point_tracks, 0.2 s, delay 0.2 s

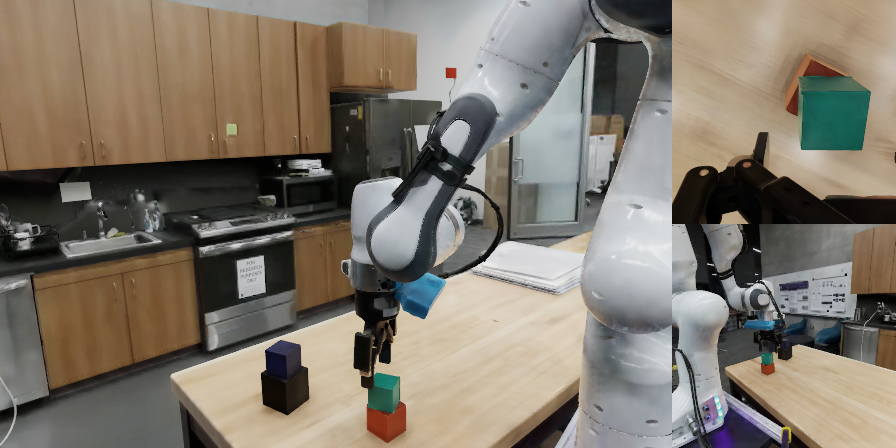R 72 264 792, 2 98 19, -41 19 -89, 89. Camera 521, -3 -98 -20
0: (376.8, 310.6, 0.769)
1: (386.5, 361.2, 0.841)
2: (366.2, 391.6, 0.743)

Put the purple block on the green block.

0: (332.4, 262.9, 0.786)
1: (347.3, 316.5, 0.857)
2: (319.3, 340.2, 0.763)
